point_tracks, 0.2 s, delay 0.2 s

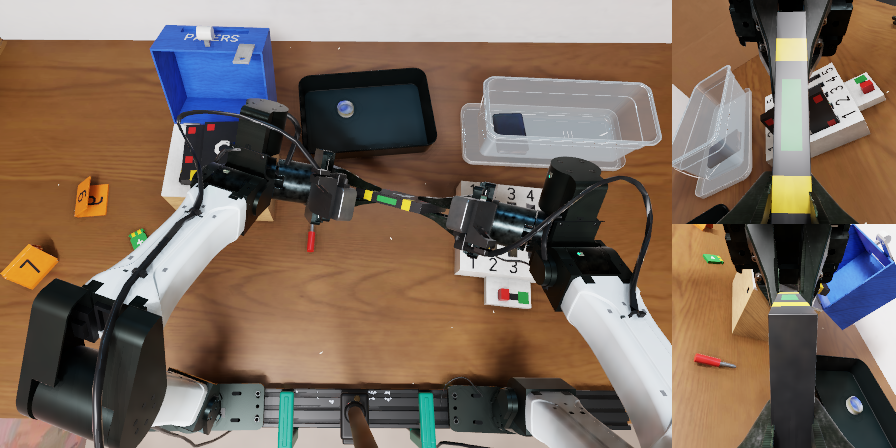R 130 -26 616, -90 -25 36, 19 -97 -18, 14. L 52 -43 623, 96 14 24, -19 97 18, 14. Camera 786, 0 -32 -95
0: (512.5, 226.7, 0.572)
1: (423.0, 217.4, 0.619)
2: (428.4, 194.8, 0.613)
10: (290.8, 181.3, 0.594)
11: (369.0, 206.1, 0.626)
12: (373.7, 183.5, 0.620)

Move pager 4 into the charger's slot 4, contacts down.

0: (512.9, 226.8, 0.571)
1: (420.0, 230.9, 0.621)
2: (431.9, 180.7, 0.608)
10: (290.8, 181.5, 0.594)
11: (369.6, 203.1, 0.626)
12: (373.1, 186.5, 0.621)
